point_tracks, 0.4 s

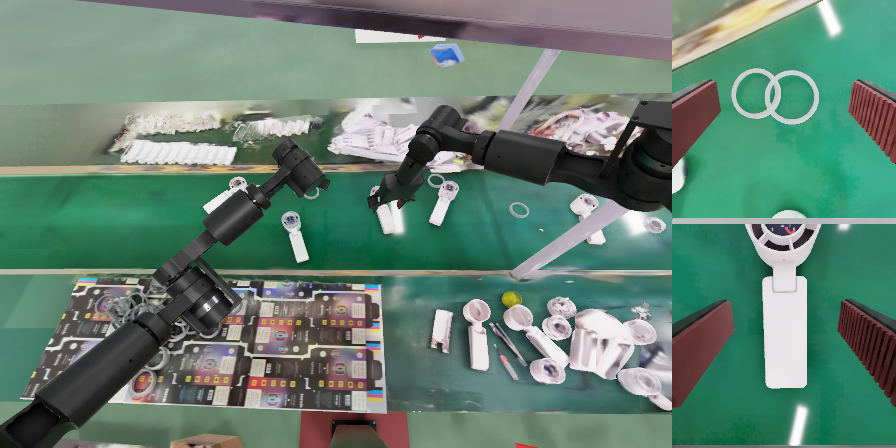R 159 -52 906, -3 27 96, 98 -17 8, 73. L -91 -142 947, 4 2 100, 93 38 -4, 86. Camera 810, -3 -52 -85
0: (395.0, 193.4, 0.790)
1: (372.0, 209.9, 0.902)
2: (400.3, 205.1, 0.910)
10: (303.0, 174.2, 0.827)
11: (323.3, 187.1, 0.945)
12: (294.0, 175.3, 0.949)

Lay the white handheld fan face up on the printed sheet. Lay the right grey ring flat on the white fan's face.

0: (394.5, 197.4, 0.801)
1: (372.6, 213.1, 0.913)
2: (399.0, 208.5, 0.920)
10: (304.1, 178.2, 0.849)
11: (323.1, 190.1, 0.967)
12: (296.0, 179.0, 0.971)
